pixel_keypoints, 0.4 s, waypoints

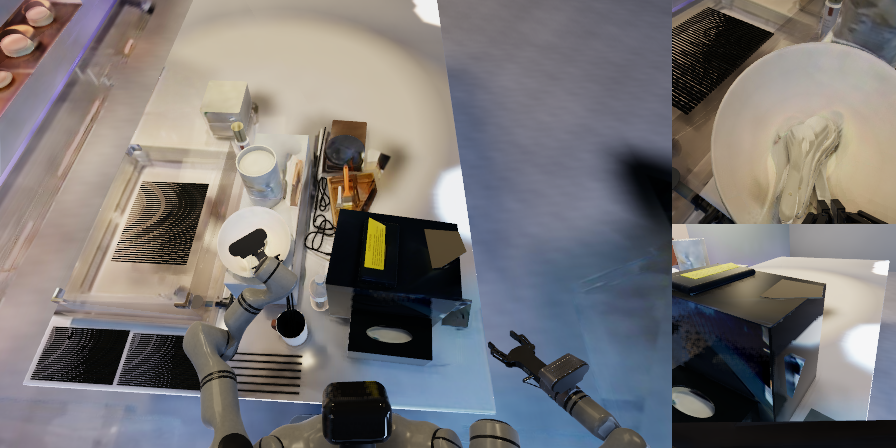R 452 317 962, -34 -35 87, 91 -36 22, 66. L -211 119 1084, -24 4 97, 87 -44 23, 7. Camera 1245, 0 -49 -87

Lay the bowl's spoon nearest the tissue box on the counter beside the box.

R683710518632698507649663517 L431554426438561432433565435
